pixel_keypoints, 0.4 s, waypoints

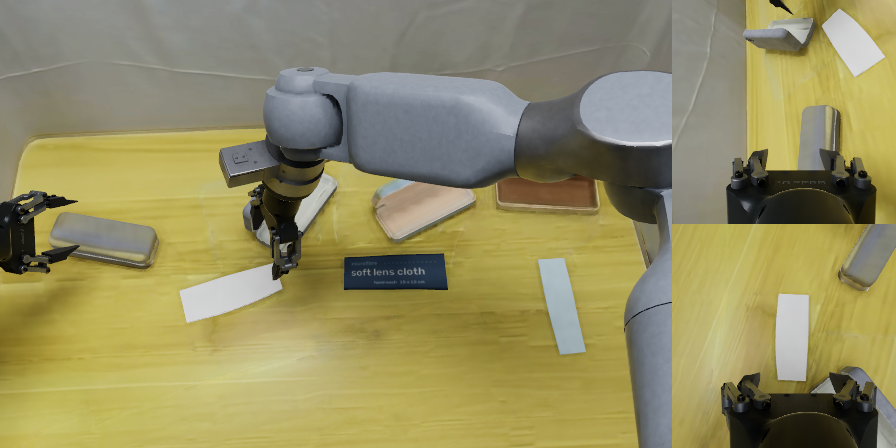R -101 41 1021, -24 54 80, -37 -82 44, 83. L -369 1 1008, 42 -17 89, -4 98 21, 64. Camera 1012, 0 -47 -88

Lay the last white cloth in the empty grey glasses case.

R442500540437600543421534530 L169525500
